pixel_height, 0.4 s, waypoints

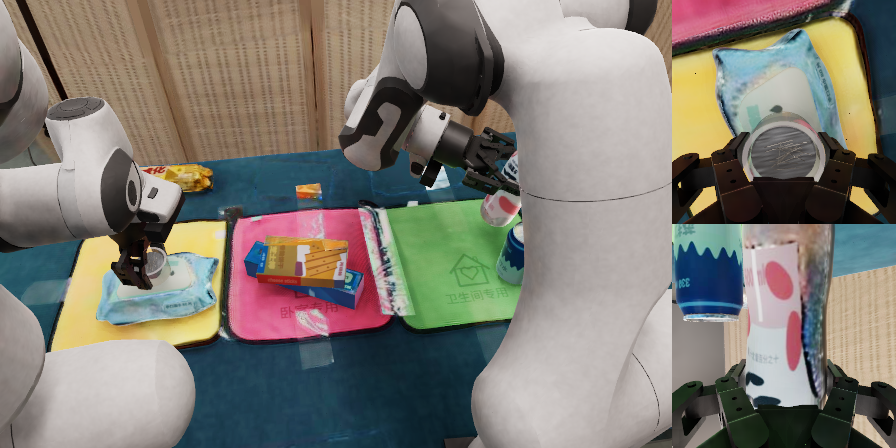R 315 603 645, 89 22 -39, 41 -3 91, 62. L -328 692 519, 0 100 0, -14 0 -99, 59. Camera 771, -1 75 66, 100 2 0

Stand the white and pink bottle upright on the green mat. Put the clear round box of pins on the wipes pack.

R500176157488500481460 L152267080500500500460
